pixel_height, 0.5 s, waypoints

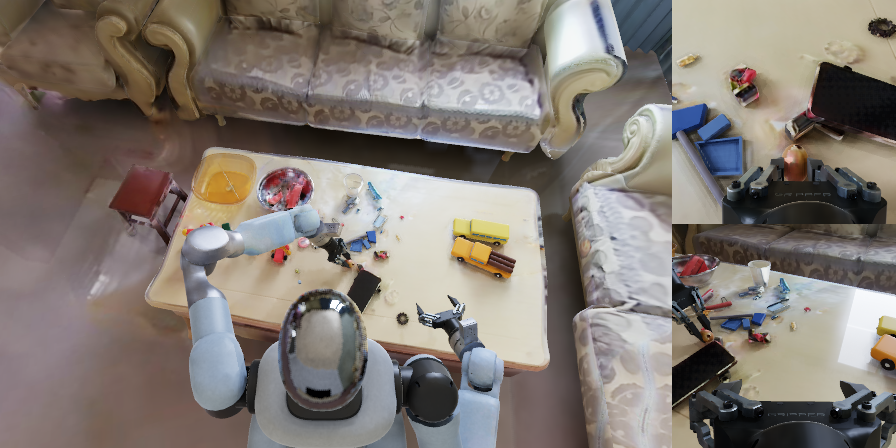R 315 1221 416, -22 57 79, 96 0 27, 103. L 64 1357 597, 51 85 -13, -25 0 -97, 25. Camera 1373, 1 87 49, 100 -1 0

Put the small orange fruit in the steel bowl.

L341250096500483499496
